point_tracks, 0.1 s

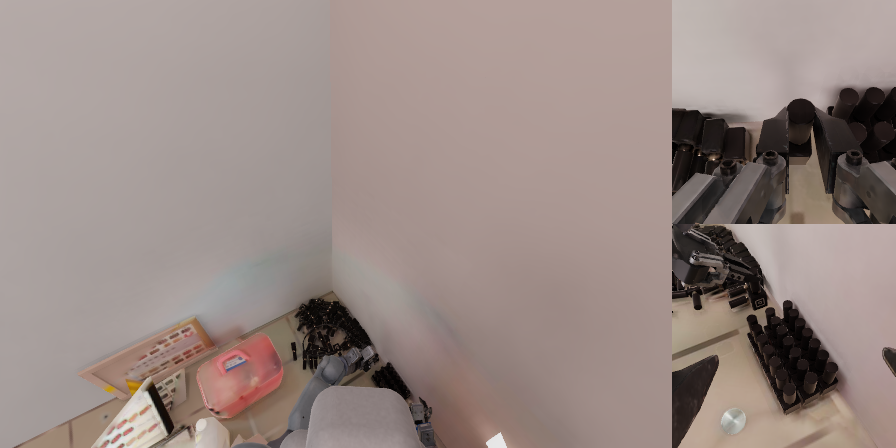R 257 648 1190, -8 -19 98, 99 -9 7, 101. L 175 576 1398, 65 14 74, 51 65 -57, 15. Camera 1539, 0 -68 -73
0: (415.9, 424.9, 1.072)
1: (389.3, 400.9, 1.186)
2: (421.4, 396.8, 1.194)
10: (359.8, 361.2, 1.309)
11: (378.6, 359.8, 1.388)
12: (374.0, 352.7, 1.408)

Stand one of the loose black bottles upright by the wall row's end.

10: (362.9, 362.8, 1.324)
11: (380.2, 359.7, 1.408)
12: (377.4, 355.7, 1.420)
